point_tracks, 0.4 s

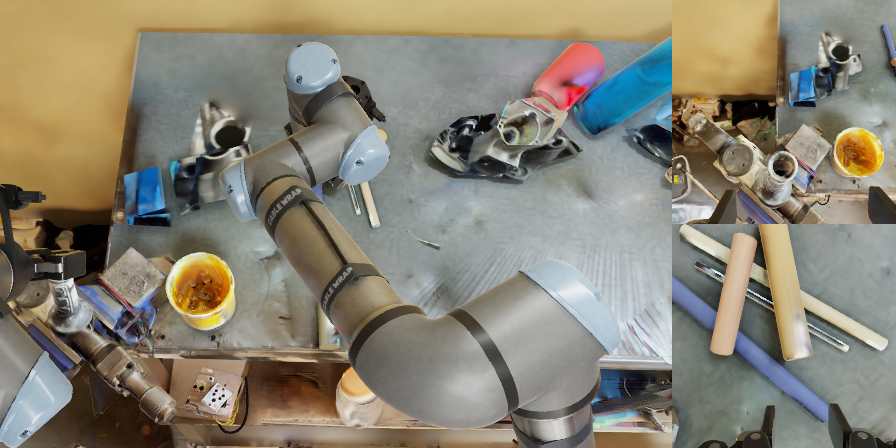R -24 -85 1403, 3 41 91, 69 65 -31, 40. L -363 41 1006, -1 -6 100, 100 0 1, 88. Camera 1349, 0 -43 -90
0: (318.1, 137.4, 1.293)
1: (309.4, 162.0, 1.412)
2: (333.7, 184.5, 1.393)
10: (-5.1, 269.7, 0.886)
11: (79.5, 258.0, 1.006)
12: (-10.3, 257.7, 1.005)

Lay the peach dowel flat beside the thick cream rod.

0: (317.9, 84.0, 1.332)
1: (314.2, 110.3, 1.452)
2: (330.8, 136.1, 1.430)
